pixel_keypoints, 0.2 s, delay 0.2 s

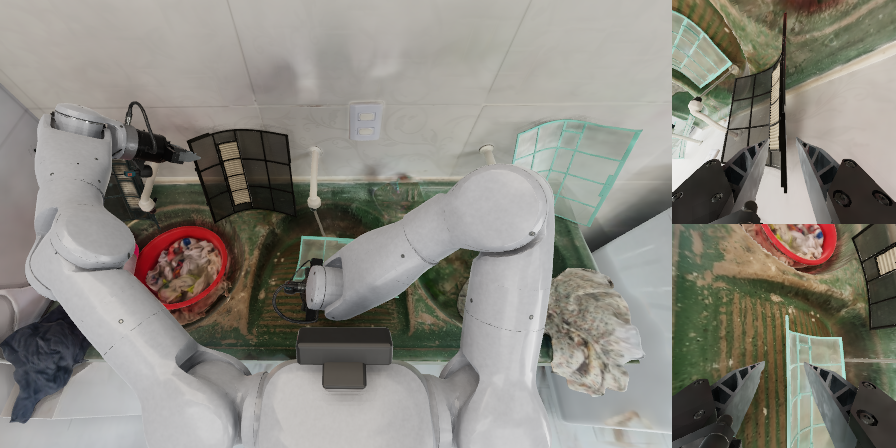R -75 166 816, -29 18 94, 8 -97 21, 45. L -372 -185 844, 55 -1 83, -76 -40 50, 31. Camera 889, -2 -49 -87

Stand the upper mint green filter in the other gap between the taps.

R480599523469603526470591514 L288375442334386453346395447
